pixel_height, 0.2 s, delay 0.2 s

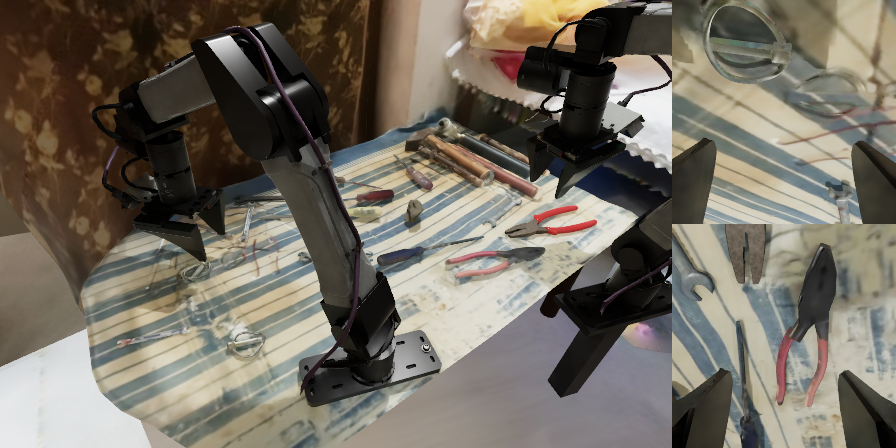R 378 373 584, 20 98 8, 35 0 -94, 54. L -227 461 523, -2 100 -5, 20 5 98, 71. Camera 523, 0 63 78, 100 0 0

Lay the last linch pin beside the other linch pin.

R550182149500500500501 L193242068504506496501
